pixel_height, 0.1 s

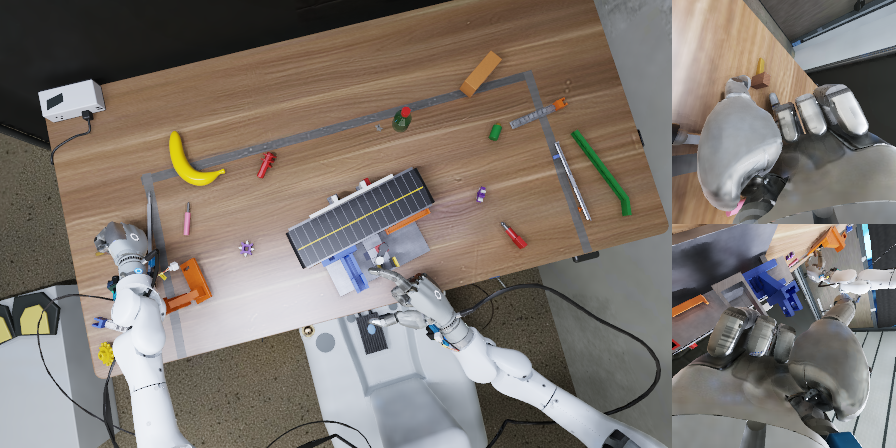R 84 989 -52, -94 34 6, 2 24 -97, 95, tips -76 -113 229, -77 -227 226, -28 -145 132, -7 -147 129, 13 -153 122. L -537 1112 58, -83 55 -14, -17 -1 98, 39, tips -69 143 219, -71 195 220, -33 152 123, -12 154 120, 8 159 113. Camera 1133, 0 99 11, 100 0 0

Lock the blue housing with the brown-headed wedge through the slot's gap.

R373297144500500500500i500500500 L113249019500500500499i500500500m500500500
